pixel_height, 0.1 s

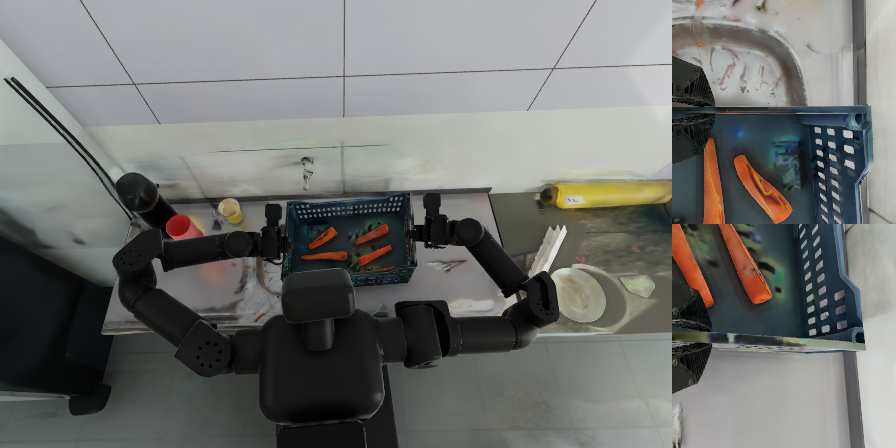R 264 1173 554, -12 91 40, 99 12 2, 11. L -201 1172 516, 4 92 39, 100 -4 -2, 7. Camera 1359, -1 89 46, 100 1 0

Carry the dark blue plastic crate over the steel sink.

R405235189501500500489 L278244190501499501493
